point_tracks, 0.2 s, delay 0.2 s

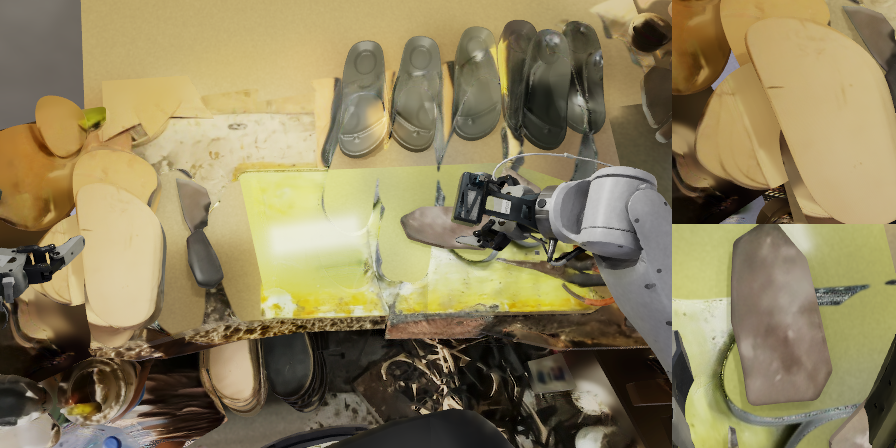R 205 -18 912, -59 -2 81, 25 -96 16, 89. L -394 10 761, 7 -52 85, 99 11 -2, 126. Camera 957, 0 -38 -93
0: (532.5, 213.2, 0.816)
1: (458.9, 245.9, 0.904)
2: (473.9, 179.7, 0.921)
10: (-19.2, 288.2, 0.659)
11: (90.2, 237.8, 0.759)
12: (-19.5, 225.7, 0.762)

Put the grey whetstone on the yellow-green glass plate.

0: (520.9, 212.1, 0.832)
1: (452.2, 247.2, 0.921)
2: (464.0, 182.4, 0.939)
